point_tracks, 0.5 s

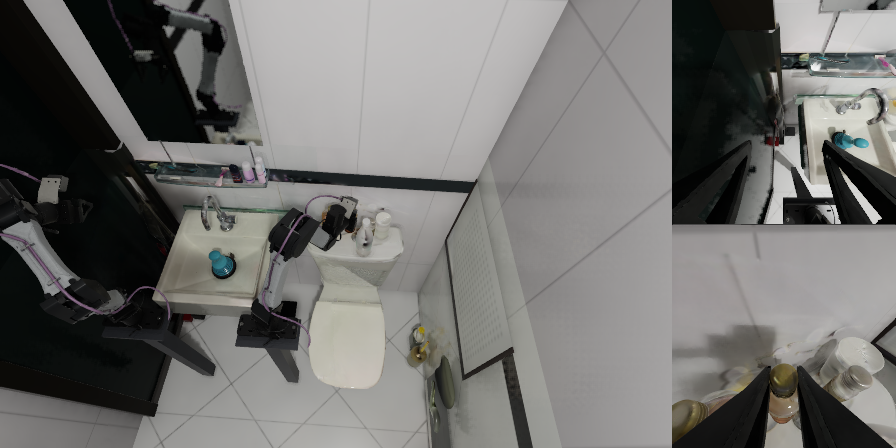R 66 -54 1377, 47 -46 75, 86 41 -28, 25. L -767 -54 1010, 5 -24 97, 100 5 -4, 72. Camera 1302, 0 -56 -83
0: (338.6, 224.4, 1.287)
1: (347.5, 208.3, 1.384)
2: (357.2, 212.8, 1.371)
10: (39.9, 214.4, 0.894)
11: (91.2, 206.3, 1.008)
12: (61.0, 204.8, 1.012)

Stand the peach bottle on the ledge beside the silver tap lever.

0: (338.7, 221.5, 1.273)
1: (350.8, 205.6, 1.363)
2: (355.2, 207.6, 1.357)
10: (39.9, 214.4, 0.894)
11: (91.1, 206.3, 1.008)
12: (61.2, 204.9, 1.012)
